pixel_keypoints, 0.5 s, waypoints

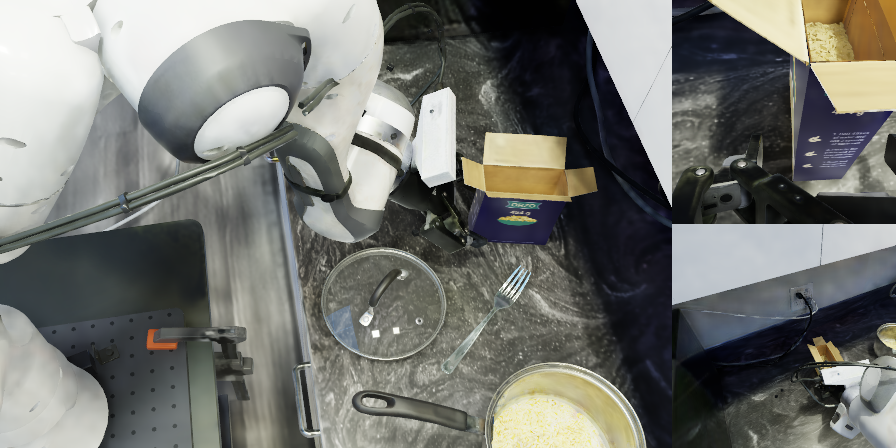R 206 -11 1077, 80 37 48, -7 85 -52, 88. Camera 943, 0 -53 -85

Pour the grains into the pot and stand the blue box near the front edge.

R582437500644460490645518510
